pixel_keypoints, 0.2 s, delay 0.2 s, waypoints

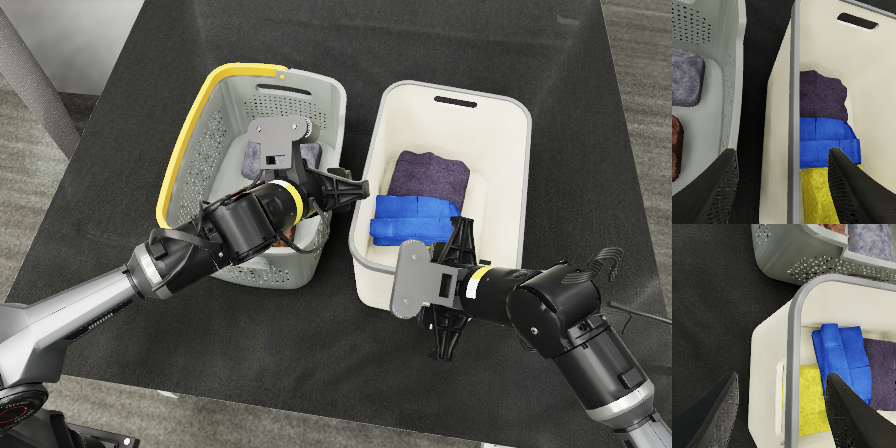R 102 74 680, -40 1 92, 18 -98 9, 50. L -13 -61 729, 37 -28 88, 92 0 -39, 50. Camera 922, 0 -46 -89

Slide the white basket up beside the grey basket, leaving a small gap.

done
